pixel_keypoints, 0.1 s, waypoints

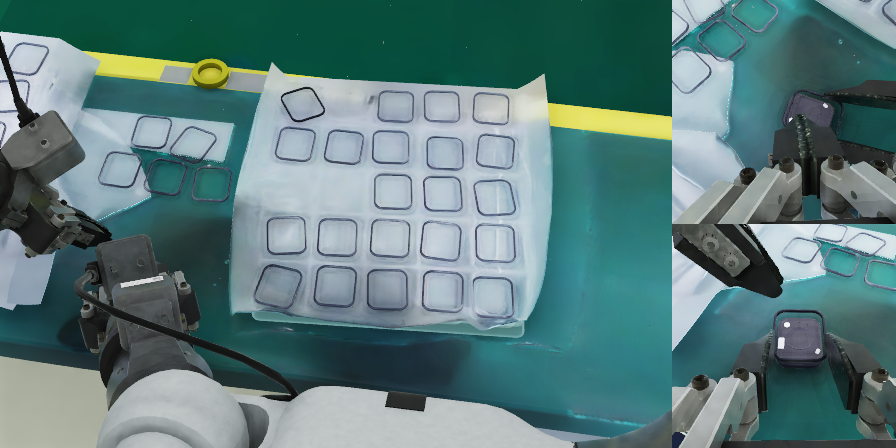R -178 42 966, -23 -32 92, 96 -22 17, 36. L -203 12 952, 43 26 87, 61 62 -49, 0. Camera 797, 0 -62 -78

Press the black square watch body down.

R309652504274579504324562502 L193478519291545516279524516
